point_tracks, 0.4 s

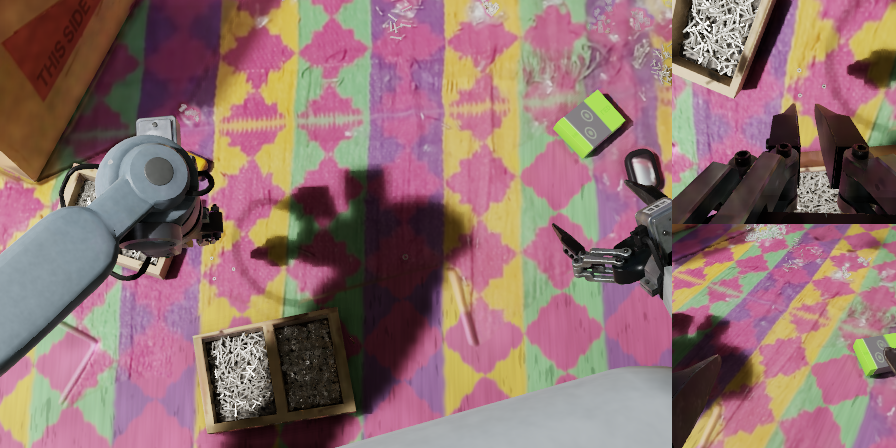R 294 -24 993, -41 -54 73, 86 -49 12, 101. L -178 23 1091, 0 21 98, 99 -10 3, 13. Camera 1183, 0 -26 -96
0: (660.5, 262.1, 0.905)
1: (545.6, 228.9, 0.985)
2: (631.6, 177.6, 1.000)
10: (180.6, 222.8, 0.973)
11: (209.7, 241.0, 1.091)
12: (184.1, 243.6, 1.090)

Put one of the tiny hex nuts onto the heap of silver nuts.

10: (186.4, 222.3, 0.984)
11: (214.3, 244.9, 1.101)
12: (189.0, 247.4, 1.100)
